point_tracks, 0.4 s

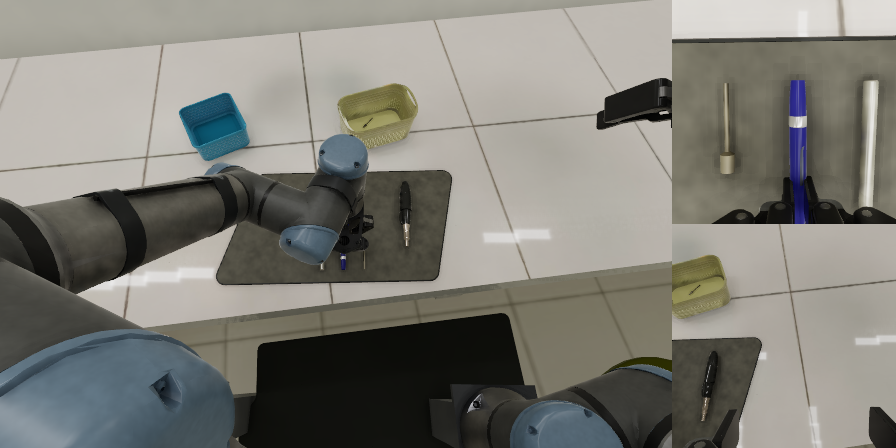R 366 -126 420, 1 -4 100, 100 0 -1, 87. L 16 30 792, 1 42 91, -100 2 1, 10. Camera 748, -1 -43 -90
0: (753.6, 85.2, 0.301)
1: (591.4, 120.9, 0.421)
2: (679.9, 120.6, 0.420)
10: (343.1, 213.4, 0.684)
11: (336.3, 237.0, 0.792)
12: (349.3, 236.7, 0.792)

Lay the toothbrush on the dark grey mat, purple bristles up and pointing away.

10: (341.5, 207.9, 0.664)
11: (330.5, 233.0, 0.773)
12: (352.2, 232.6, 0.773)
